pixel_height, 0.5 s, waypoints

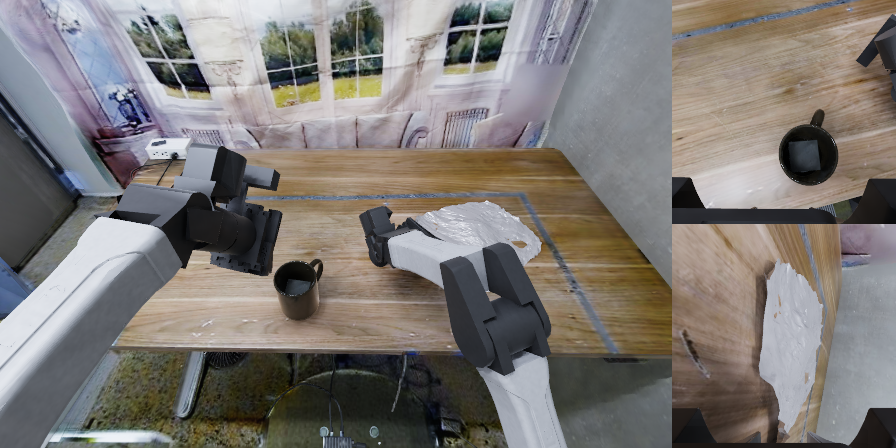R 248 609 471, 74 42 53, 35 -91 23, 39. L -143 443 314, 15 82 55, 96 0 -26, 43. Camera 657, -1 73 68, 100 2 0

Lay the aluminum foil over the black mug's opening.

R443255038499501499501 L254269214500501501504
